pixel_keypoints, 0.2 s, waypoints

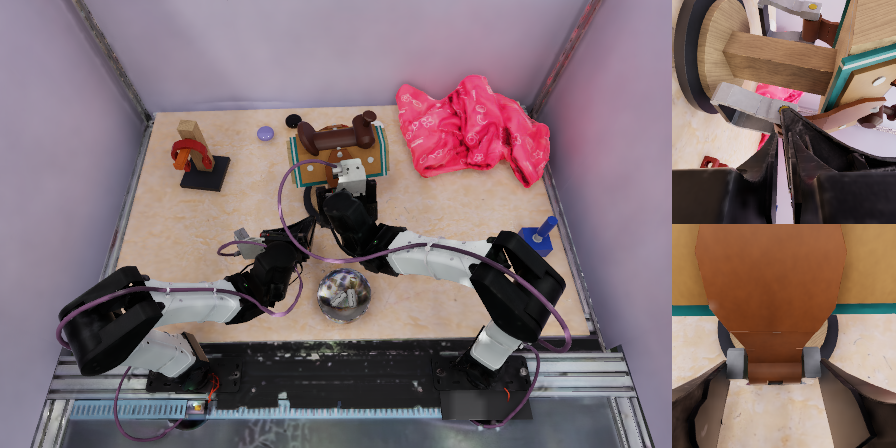R 17 -54 955, -14 -63 76, 99 -15 6, 72. L -61 -5 933, 15 -72 68, -7 -69 -72, 6. Camera 951, -3 -49 -87

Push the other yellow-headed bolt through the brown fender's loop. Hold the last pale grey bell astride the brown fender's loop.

R516516508483472508531461508 L462560500472489498473504503
